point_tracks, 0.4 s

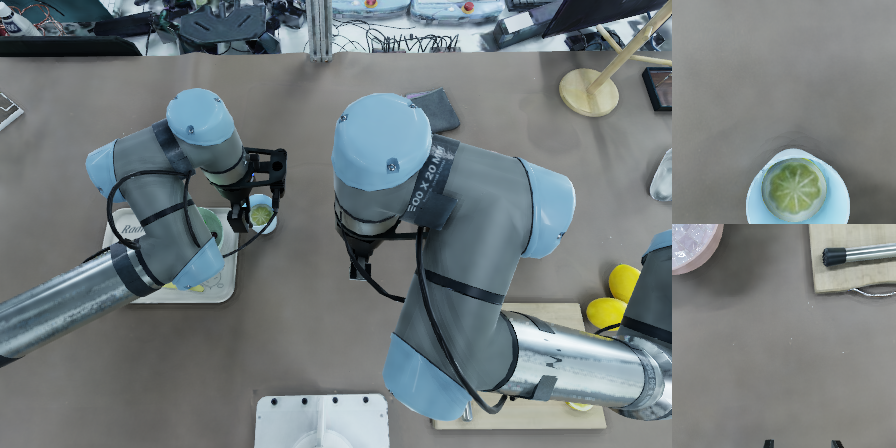R 36 37 579, 0 34 94, -8 94 -33, 40. L -181 -37 774, 0 34 94, 1 94 -34, 88. Camera 823, 0 -34 -94
0: (364.7, 221.3, 0.466)
1: (360.3, 229.4, 0.589)
2: (358.0, 266.4, 0.569)
10: (235.4, 180.4, 0.661)
11: (247.9, 230.4, 0.756)
12: (251.6, 183.0, 0.792)

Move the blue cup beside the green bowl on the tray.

0: (364.7, 221.3, 0.466)
1: (360.3, 229.4, 0.589)
2: (358.1, 266.2, 0.569)
10: (243.0, 183.8, 0.674)
11: (254.4, 232.5, 0.769)
12: (257.7, 185.8, 0.805)
